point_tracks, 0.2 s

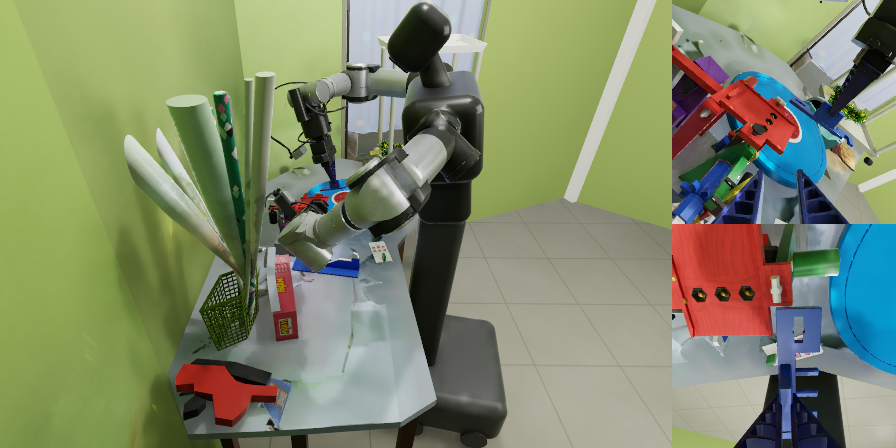R -8 -142 1324, 21 89 40, 24 -45 86, 8. L -70 -48 1185, -2 -38 92, 69 -67 -26, 23. Camera 886, 0 -82 -57
0: (325.3, 145.9, 1.275)
1: (332.4, 182.6, 1.312)
2: (334.5, 179.6, 1.336)
10: (310.8, 223.3, 1.074)
11: (317.3, 202.9, 1.179)
12: (307.4, 212.9, 1.190)

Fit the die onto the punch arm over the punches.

0: (319.0, 150.0, 1.257)
1: (326.7, 185.3, 1.310)
2: (327.9, 182.5, 1.327)
10: (310.8, 223.3, 1.074)
11: (317.5, 202.9, 1.179)
12: (307.3, 213.1, 1.191)
